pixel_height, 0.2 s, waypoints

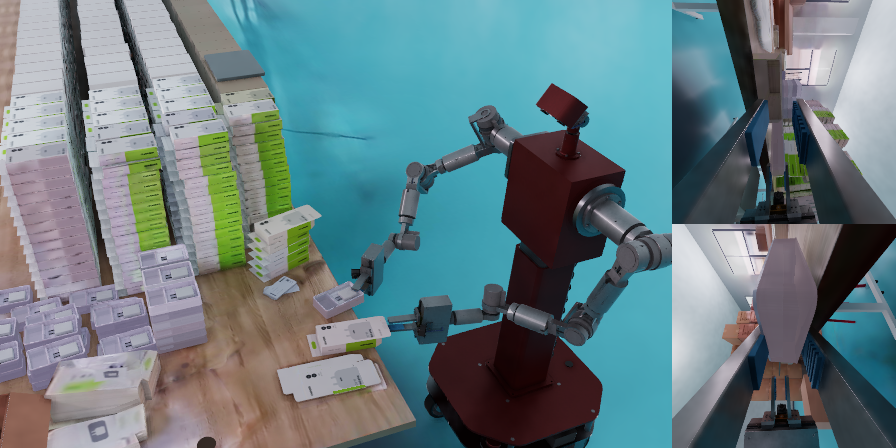R 62 1317 1559, -44 0 -90, 1 100 0, 27. L 161 1308 1407, -98 -4 -18, 4 -100 1, 22. Base. Head 0 54. Camera 1339, 0 56 83, 100 0 0

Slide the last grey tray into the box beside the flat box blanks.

R361293019501503501495 L395323040500500501528 B500500500
